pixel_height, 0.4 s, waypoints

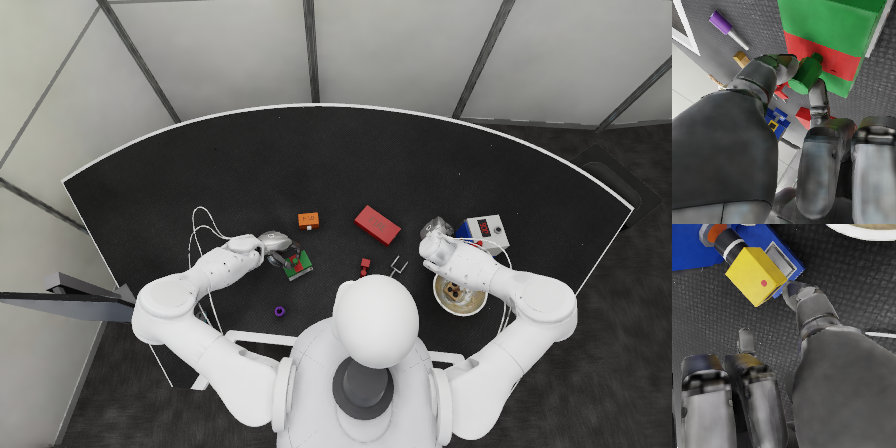R 372 1175 443, 62 78 8, 13 1 -99, 48, tips -57 -68 198, -53 -126 198, -28 -79 95, -8 -80 88, 11 -86 81. L -146 1199 371, 43 85 -31, 34 17 92, 16, tips -46 86 188, -46 113 190, -26 85 90, -5 87 85, 13 92 75. Camera 1293, 0 92 40, 100 0 0

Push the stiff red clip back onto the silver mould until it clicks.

R441240118500500500503t500499500i500501500m500500500 L296263080500500500484t500500500l500500500
